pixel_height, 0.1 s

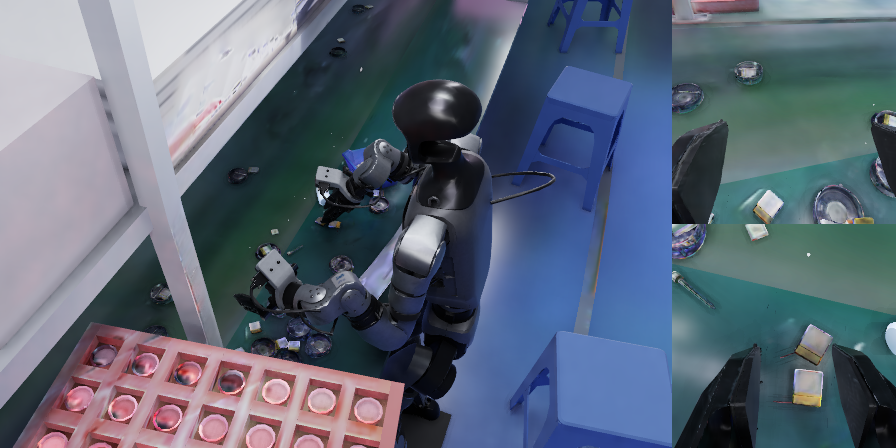R -24 997 1048, -61 78 8, 13 0 99, 40. L -159 916 770, -76 32 57, 58 -8 81, 80. Camera 1047, 0 70 71, 100 0 0

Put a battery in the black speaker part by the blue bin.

R332212048500505498499 L253282132
